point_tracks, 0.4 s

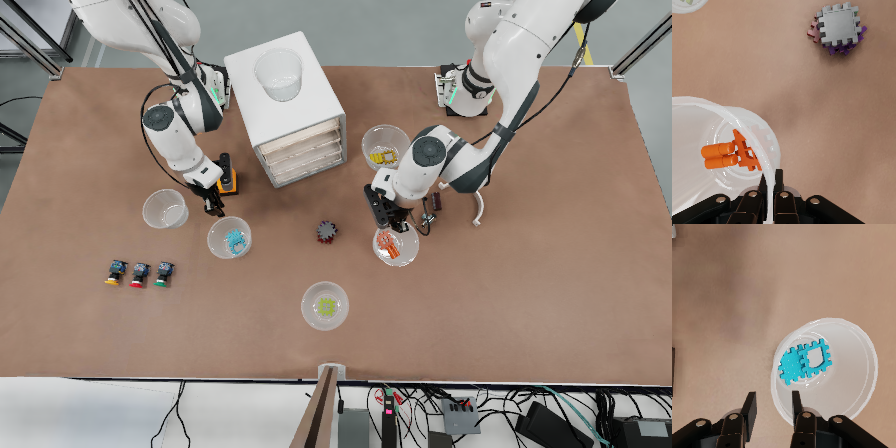R -365 -45 987, 9 55 83, 25 80 -55, 34. L 162 -3 953, -8 41 91, -33 -87 37, 7. Camera 1050, -2 -31 -95
0: (203.6, 184.8, 0.887)
1: (220.0, 203.1, 1.002)
2: (220.7, 216.3, 0.972)
10: (399.6, 204.6, 0.844)
11: (387.3, 219.2, 0.958)
12: (390.8, 227.0, 0.948)

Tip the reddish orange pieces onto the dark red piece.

0: (203.7, 185.2, 0.888)
1: (220.1, 203.4, 1.002)
2: (220.8, 216.6, 0.972)
10: (383.0, 203.1, 0.837)
11: (365.5, 211.5, 0.951)
12: (368.9, 219.6, 0.947)
